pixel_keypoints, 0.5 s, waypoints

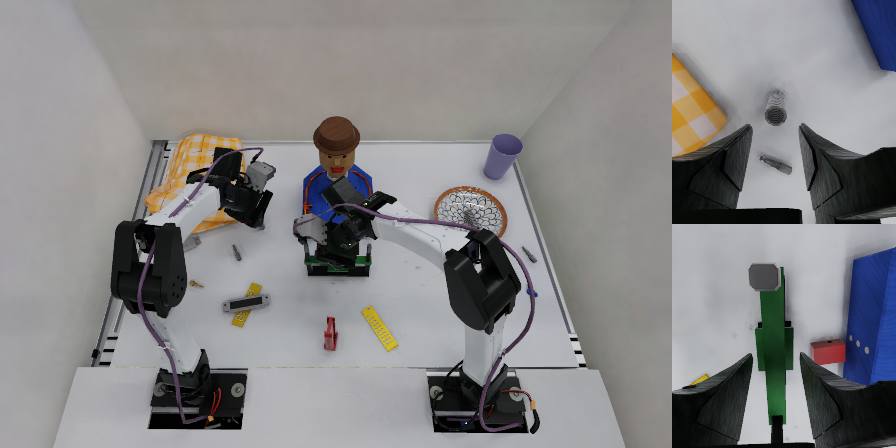R 0 83 954, -48 44 76, 2 -86 51, 46. L -220 -17 1037, 29 10 95, 84 45 -30, 49. Camera 935, -2 -53 -85

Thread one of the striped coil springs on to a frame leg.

R526520500500571498500531502 L402489538433503538415490533
